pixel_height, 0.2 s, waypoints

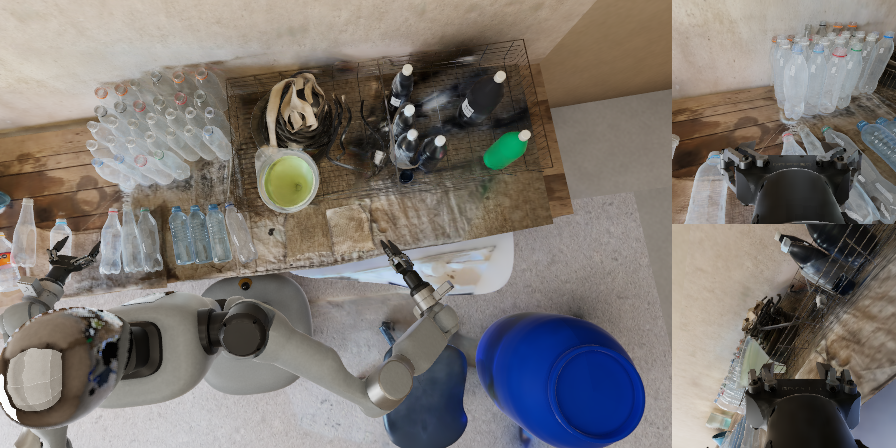R 158 1303 136, -53 20 83, 46 88 8, 66. L -800 1269 145, 12 56 82, 99 1 -15, 102. Camera 1415, 0 99 15, 100 0 0

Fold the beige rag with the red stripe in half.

R387243118500500500504
